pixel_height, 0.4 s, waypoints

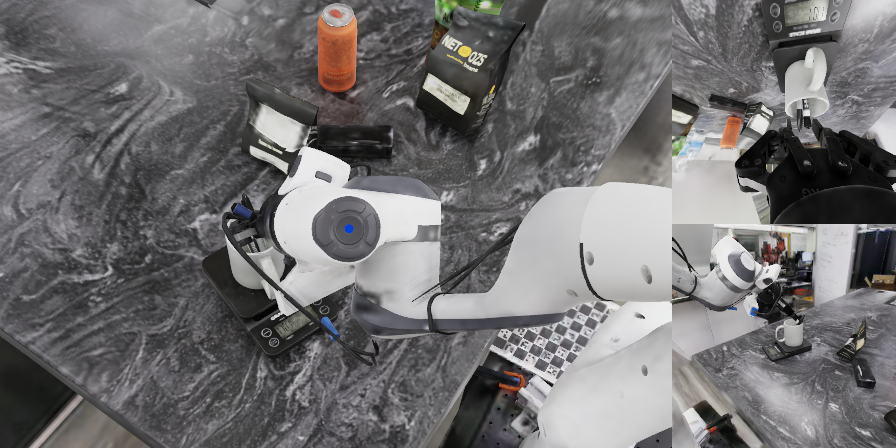R -97 1025 732, -34 74 58, -87 -1 -49, 40. Camera 1186, 0 82 57, 100 0 0

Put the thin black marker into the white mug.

R263215173500499499501
